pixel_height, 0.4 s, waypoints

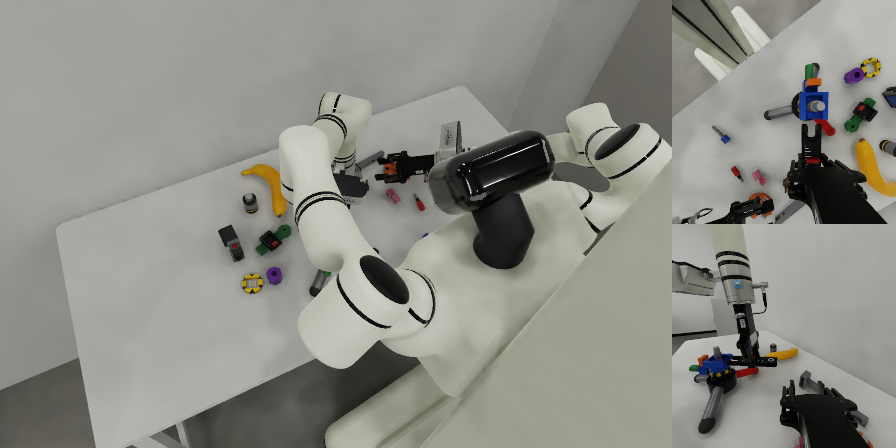R 118 929 786, -92 34 16, 17 0 98, 45. L 11 922 680, 0 99 10, -99 -1 15, 36. Camera 1035, 0 83 56, 100 0 0

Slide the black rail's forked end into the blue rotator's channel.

R383169106500500500501 L339203113500500501464
